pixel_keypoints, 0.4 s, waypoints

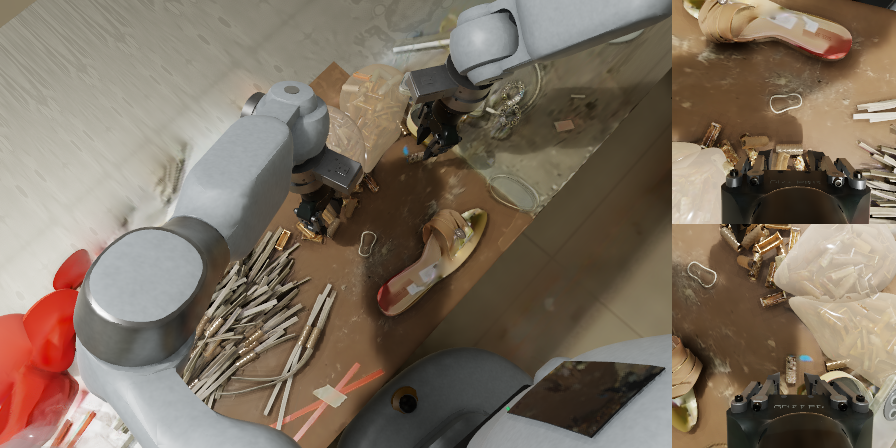R 152 -131 1075, -16 35 92, -28 -91 29, 29. L -8 -3 1035, 18 40 90, -50 82 -27, 43. Camera 1018, 0 -31 -95

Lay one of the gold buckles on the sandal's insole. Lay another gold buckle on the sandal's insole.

R604347521584406523580390515 L482458518495510522501496511
